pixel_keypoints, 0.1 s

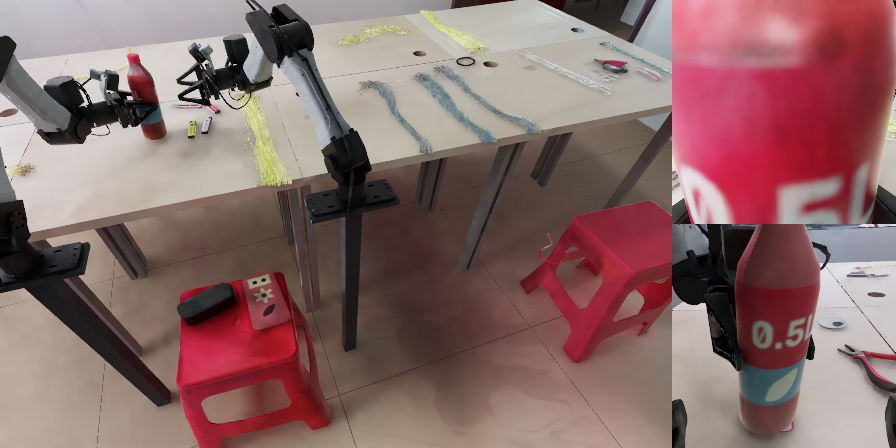R -420 -372 1019, -94 29 -17, -33 -67 66, 98. L -508 -330 1006, 80 -40 45, 60 53 -60, 60. Camera 597, -2 -68 -73

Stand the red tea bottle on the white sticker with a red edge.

R388288505346317503343290502 L266337506315321514312313489
